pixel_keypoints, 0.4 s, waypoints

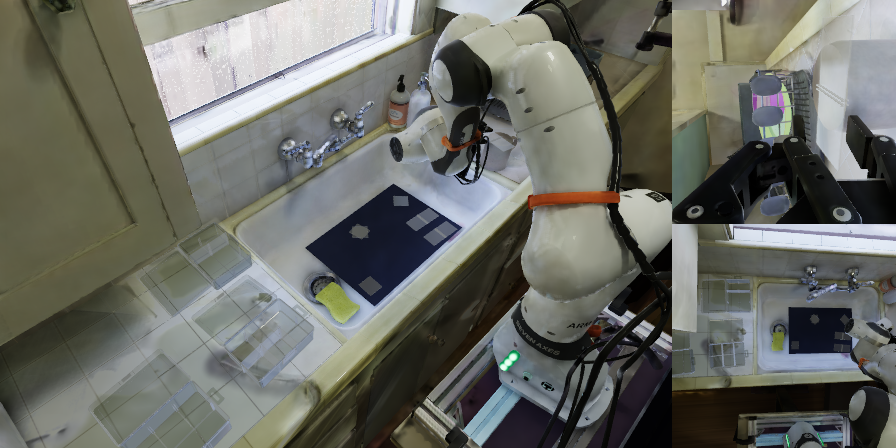R 451 -268 1291, 85 -21 48, -17 75 64, 36. Camera 868, 0 -69 -73

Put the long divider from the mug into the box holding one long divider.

R620375499650363508648372490
